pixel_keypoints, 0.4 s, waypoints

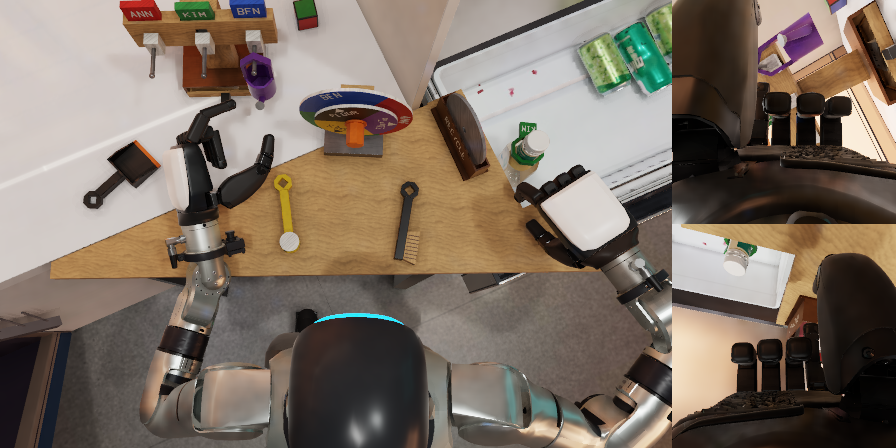R 283 -17 817, -57 -1 82, -48 -80 -35, 35, tips -65 74 187, -70 128 192, -56 85 122, -74 95 116, -93 101 109. L -128 -138 780, 67 -75 -4, 69 59 42, 57, tips -25 -57 199, -26 -135 206, -29 -83 134, -49 -87 131, -70 -93 128. Camera 878, 0 -18 -98

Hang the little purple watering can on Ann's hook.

R768482501698507502683458500t500500500i500499500 L356443531429376537383321565t500499500i500500500
